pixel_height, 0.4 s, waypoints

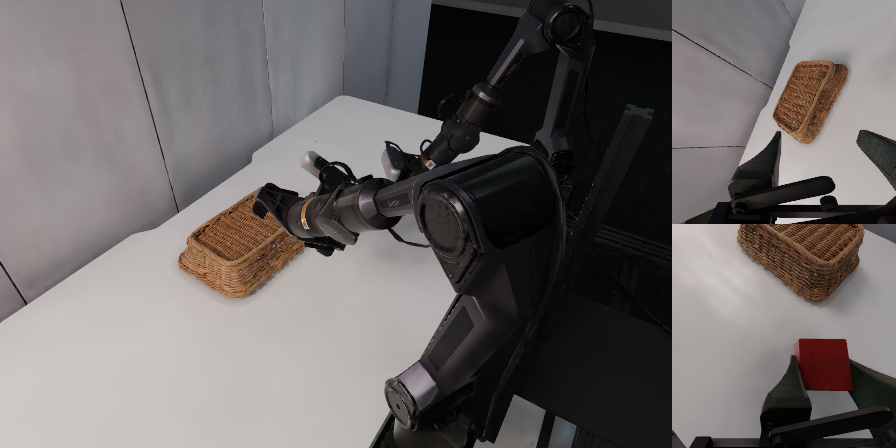R 115 628 813, -59 80 -6, -11 -1 99, 49. L -80 500 610, -44 61 66, 79 62 -4, 99. Camera 703, 0 64 77, 100 -1 0

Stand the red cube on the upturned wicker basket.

R340190133498503497458 L295208283526477476499
